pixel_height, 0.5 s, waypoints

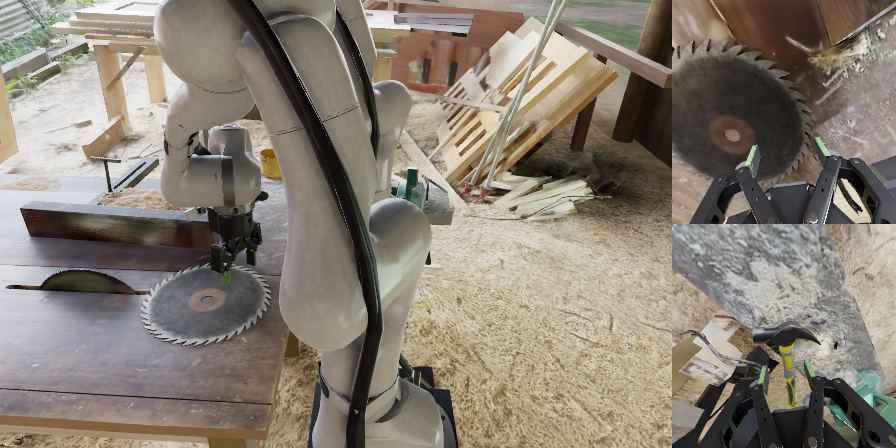R -18 743 1492, 13 99 -10, 61 0 79, 61. L -221 692 936, -3 100 -5, 48 6 88, 88. Camera 823, 0 51 86, 100 0 0

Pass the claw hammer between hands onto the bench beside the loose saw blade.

R330193048500499500499 L233272118500490500500
